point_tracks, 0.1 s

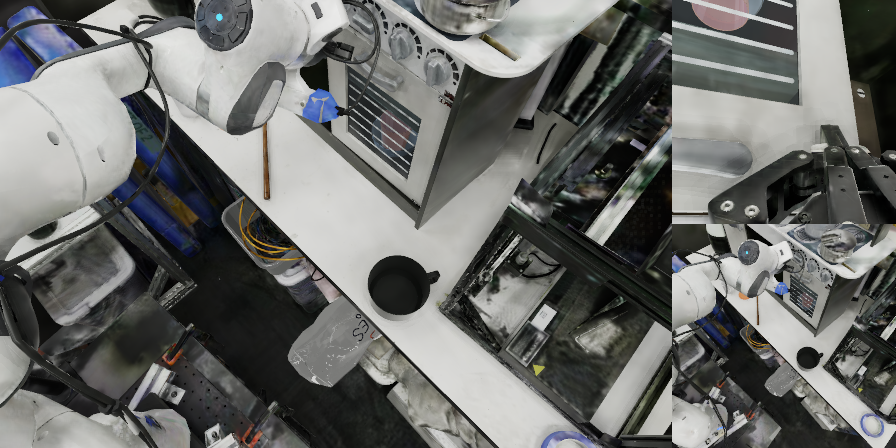R -5 -313 769, 34 -27 90, -89 -40 22, 0. Camera 848, -3 -44 -90
0: (306.2, 40.9, 0.661)
1: (338.1, 50.5, 0.767)
2: (328.2, 47.0, 0.771)

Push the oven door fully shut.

0: (313.8, 38.4, 0.673)
1: (344.8, 51.0, 0.780)
2: (335.1, 47.5, 0.785)
